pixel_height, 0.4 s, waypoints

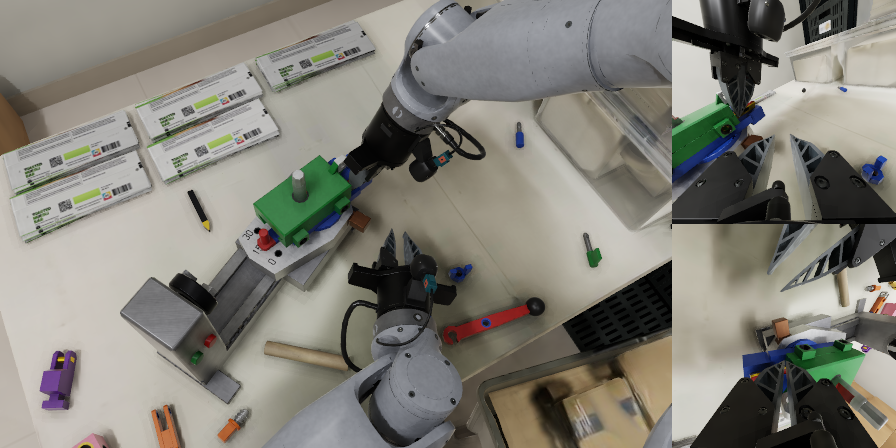R 26 692 418, -44 88 -16, -61 -43 -66, 0. L 86 724 348, 0 33 94, 95 28 -10, 18. Camera 809, 0 89 46, 100 0 0

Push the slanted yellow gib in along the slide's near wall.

R361176124501501500501 L397240085500500500501
